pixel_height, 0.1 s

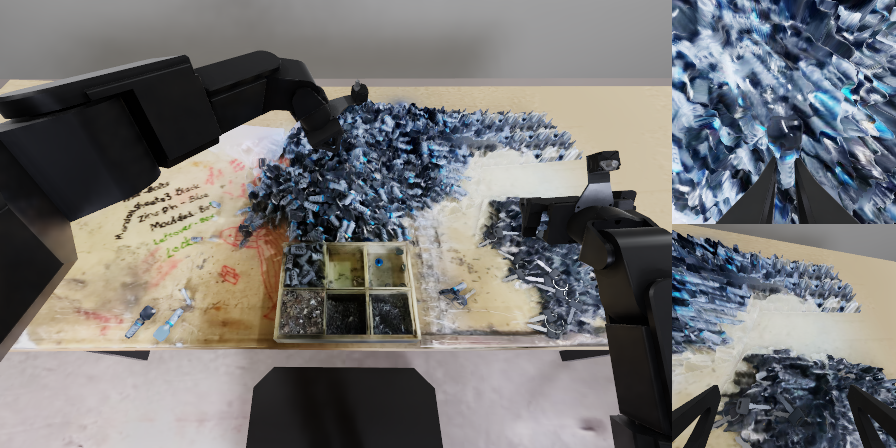R 377 427 291, 12 56 82, 98 -18 -2, 99. L -6 473 465, 34 93 13, 34 0 -94, 14. Base. Camera 567, 0 87 50, 100 0 0

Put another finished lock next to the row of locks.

R555201140500500500500 L333146096500500500486 B500500500
